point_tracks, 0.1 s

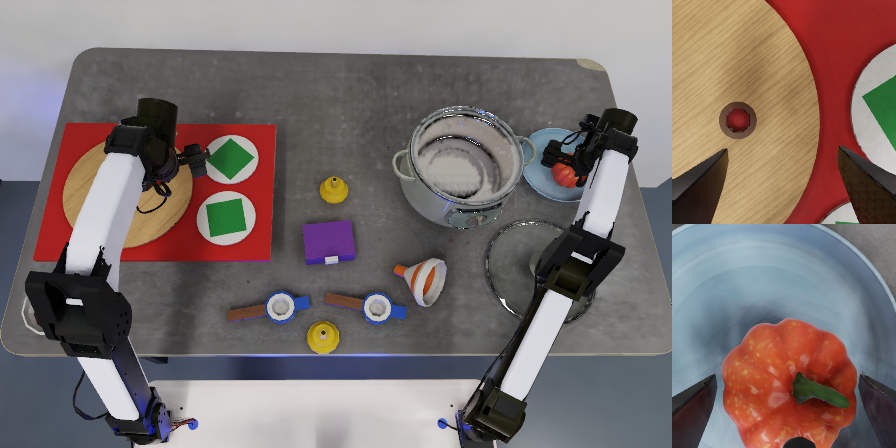R 536 -122 1105, 13 6 99, 91 40 -15, 87. L -318 -96 942, -14 6 99, 95 -29 15, 67. Camera 993, 3 -38 -92
0: (590.9, 160.7, 0.986)
1: (547.7, 161.7, 1.113)
2: (593.5, 179.6, 1.097)
10: (159.1, 163.2, 0.823)
11: (194.7, 168.9, 0.949)
12: (150.2, 180.9, 0.935)

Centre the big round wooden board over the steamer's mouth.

0: (591.1, 160.4, 0.985)
1: (547.7, 160.6, 1.111)
2: (593.9, 178.9, 1.096)
10: (158.9, 163.2, 0.823)
11: (194.4, 168.9, 0.948)
12: (150.2, 180.9, 0.935)
